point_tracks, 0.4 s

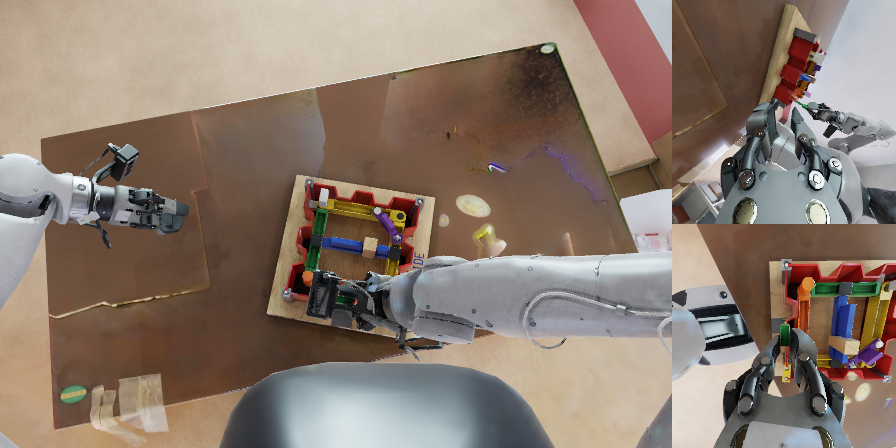R 23 132 844, -50 14 86, 18 -95 26, 11. L -277 -19 875, 83 12 55, 53 -49 -70, 15. Camera 1005, 0 -28 -96
0: (391.2, 300.5, 0.741)
1: (348.0, 310.2, 0.840)
2: (351.2, 292.0, 0.848)
10: (106.8, 203.7, 0.809)
11: (183.1, 208.1, 0.862)
12: (177.0, 218.1, 0.887)

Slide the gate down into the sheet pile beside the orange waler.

0: (391.2, 301.2, 0.749)
1: (349.0, 307.5, 0.849)
2: (351.0, 296.0, 0.854)
10: (107.0, 203.9, 0.810)
11: (183.3, 208.2, 0.863)
12: (177.2, 218.2, 0.887)
